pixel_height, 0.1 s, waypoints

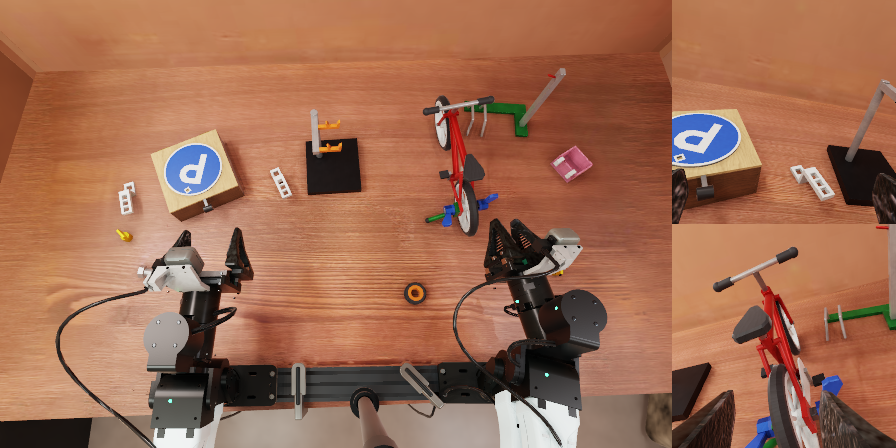R 273 612 198, -14 14 98, 94 31 9, 43. L -220 599 179, 2 7 100, 99 -17 -1, 92. Camera 786, -2 95 32, 100 2 0

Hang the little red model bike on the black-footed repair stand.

R502211184478476567487
